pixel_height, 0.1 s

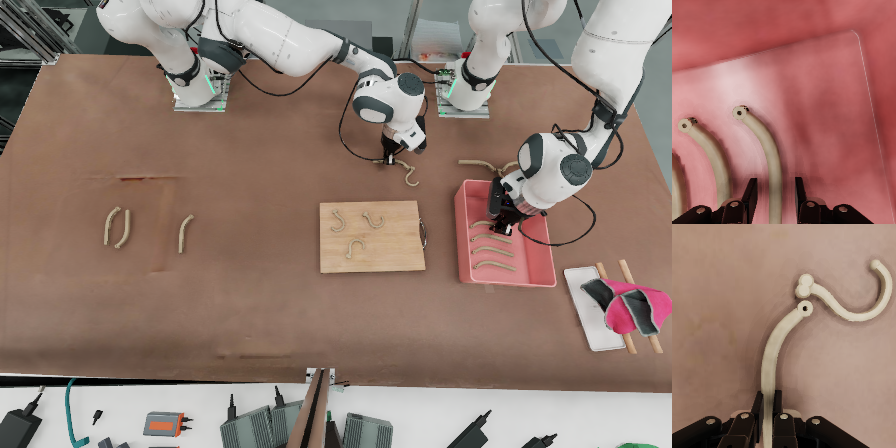R 183 914 551, 0 100 0, -3 0 -100, 11. L 530 911 308, 0 100 0, 30 0 96, 35. Camera 932, 0 95 32, 100 0 0

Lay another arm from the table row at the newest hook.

R386160018500500500493 L494223021500500500497
